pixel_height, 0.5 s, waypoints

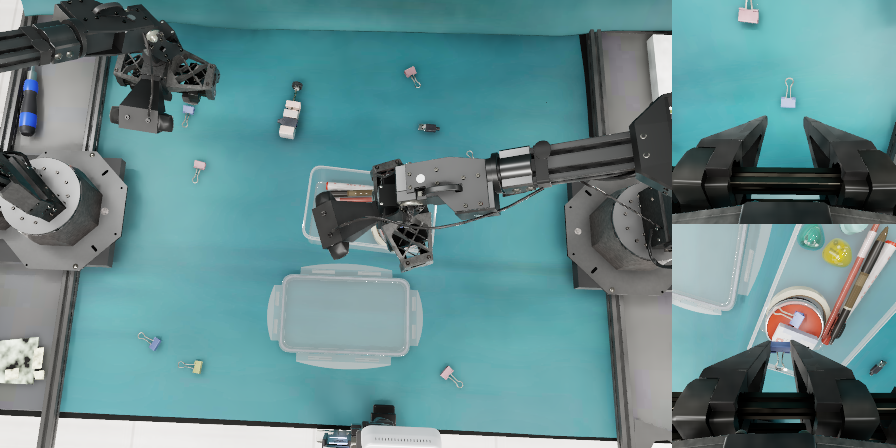R 91 866 208, 3 100 -1, -27 1 96, 17. L -264 897 440, -1 100 -1, -99 -1 16, 36. Camera 969, 0 97 24, 100 0 0

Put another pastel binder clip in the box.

R372210105500490502483 L180097072500500500501
